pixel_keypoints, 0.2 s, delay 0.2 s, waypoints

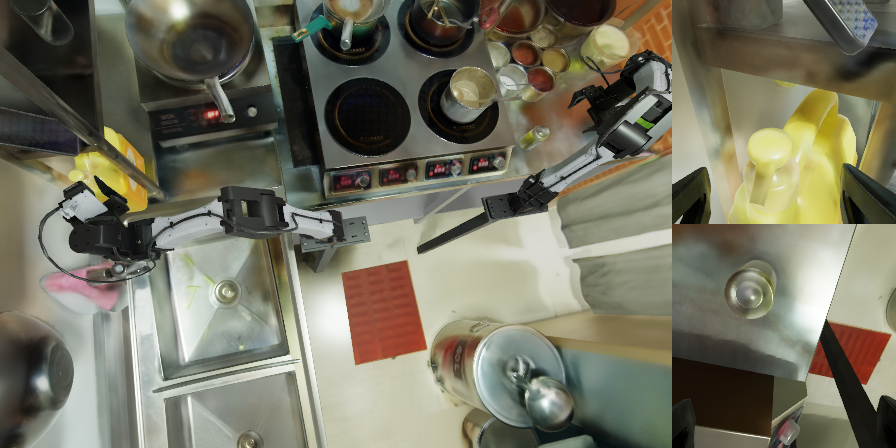R 776 -338 1150, -11 23 97, 40 90 -17, 89. L -574 -79 826, -62 -74 25, 78 -59 20, 65. Camera 1415, 10 -23 -97

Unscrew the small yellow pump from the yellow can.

R773310499732319500752366499 L275508502267435501234465503
